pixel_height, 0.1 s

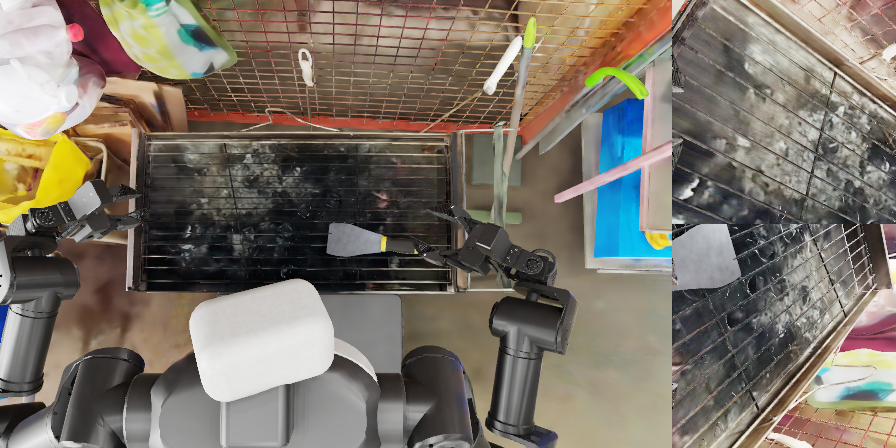R 172 1195 156, -72 55 42, 51 0 86, 61. L -403 1217 204, 47 82 33, 48 8 -88, 29. Camera 1361, 0 99 13, 100 0 0

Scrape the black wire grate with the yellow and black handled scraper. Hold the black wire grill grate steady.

R417232152499485500494 L144205131495517507487
